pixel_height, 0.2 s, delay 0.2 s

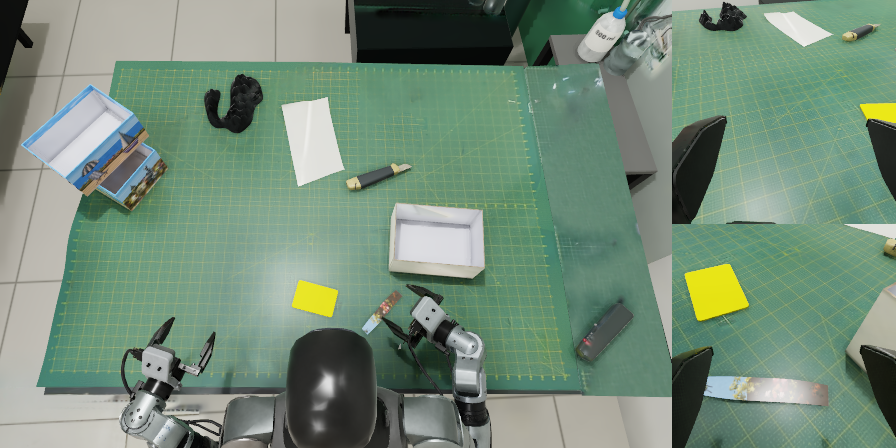R 143 928 184, -70 42 58, 63 -3 78, 82. L -271 865 120, 33 25 91, 94 0 -34, 82. Camera 1027, 1 93 37, 100 -1 0

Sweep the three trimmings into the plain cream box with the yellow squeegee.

R344301052485462481500 L192330162
